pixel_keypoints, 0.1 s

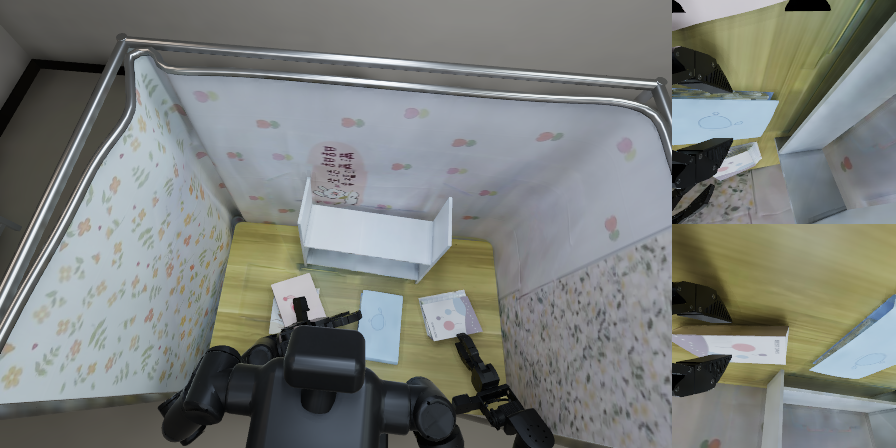R 416 389 1178, -20 -51 83, -11 -83 -54, 41. L 60 308 1196, 78 -12 62, 58 -26 -77, 58. Camera 1280, 2 -41 -91

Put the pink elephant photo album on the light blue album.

R643720500623684502625663498 L488650499524633497508635503
